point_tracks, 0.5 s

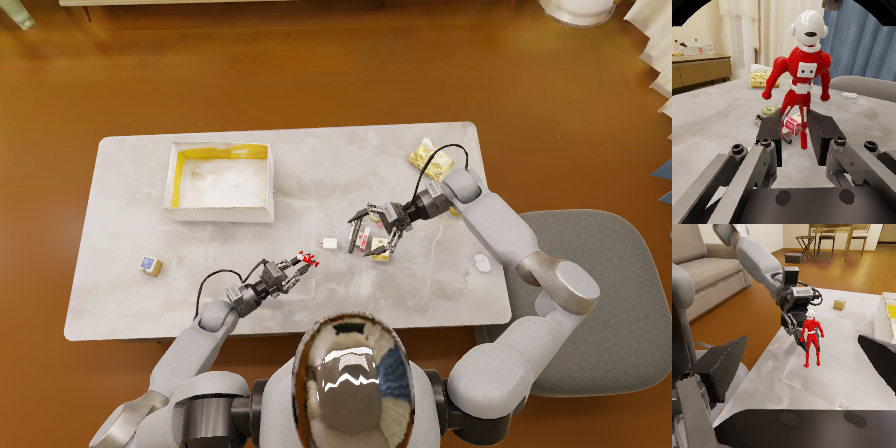R 51 39 1199, -89 44 10, -38 -85 35, 98. L -74 98 1309, 82 -51 27, 58 72 -38, 24. Camera 1398, 0 -38 -93
0: (398.4, 218.5, 1.187)
1: (365.2, 259.7, 1.178)
2: (346.8, 219.6, 1.219)
10: (272.8, 282.4, 1.277)
11: (314.0, 265.2, 1.301)
12: (305.2, 253.2, 1.318)

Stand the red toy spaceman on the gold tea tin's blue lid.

0: (398.9, 218.1, 1.181)
1: (365.7, 259.7, 1.171)
2: (347.0, 219.3, 1.213)
10: (256.5, 286.1, 1.269)
11: (294.6, 263.0, 1.305)
12: (285.7, 254.2, 1.318)
